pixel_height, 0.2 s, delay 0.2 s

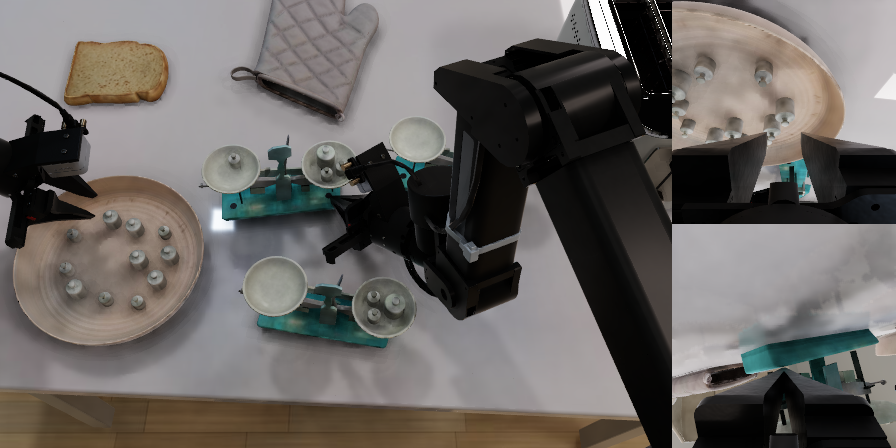R 8 681 396, -66 45 60, -73 -22 -64, 0. L -300 644 372, 58 82 5, -10 1 100, 29. Camera 711, 1 88 47, 100 -1 0

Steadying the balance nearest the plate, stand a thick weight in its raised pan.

R341214016494501497500 L099211049500501501501
